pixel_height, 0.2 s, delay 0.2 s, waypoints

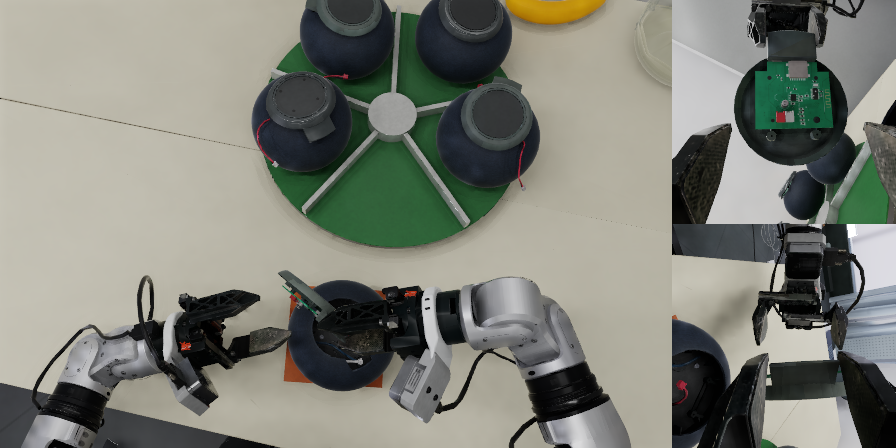R 2 627 100, -91 42 -7, -42 -87 25, 38. L -75 669 123, 93 -32 17, 36 88 -31, 75. Camera 842, 0 95 33, 100 0 0

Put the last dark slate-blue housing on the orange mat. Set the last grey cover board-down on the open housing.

R352346181560500464482 L264315123493472527485
